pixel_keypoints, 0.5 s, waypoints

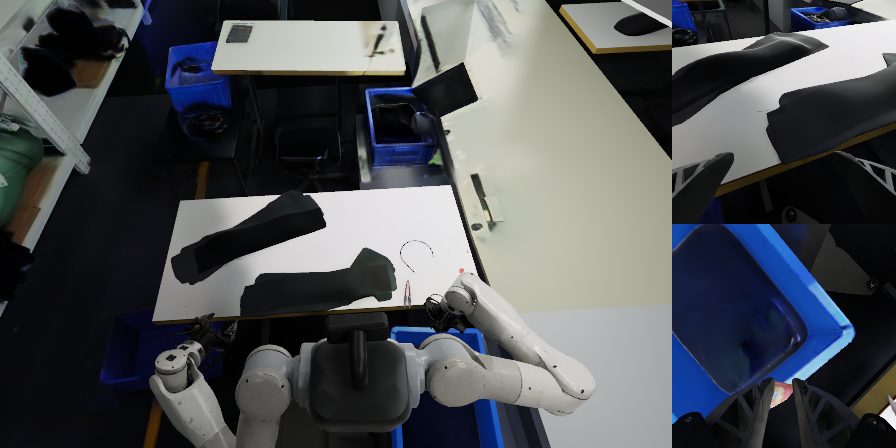R 343 355 1216, -13 67 73, -76 -54 36, 17. L -371 317 1167, 27 -32 91, 95 24 -21, 82. Camera 1271, -2 -55 -83

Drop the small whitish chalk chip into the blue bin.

R611676535602701535596693531
